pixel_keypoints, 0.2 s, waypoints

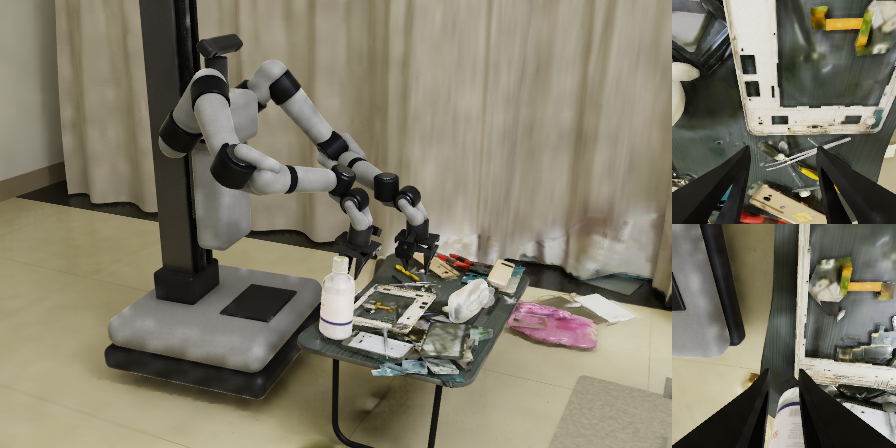R 40 123 1785, -16 90 41, 89 31 -32, 21. L 208 114 1859, 2 92 39, -91 -15 39, 50. Camera 835, 0 -94 -34

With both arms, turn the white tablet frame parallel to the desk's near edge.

R523509499506567500523578499 L580494502568553503591559504
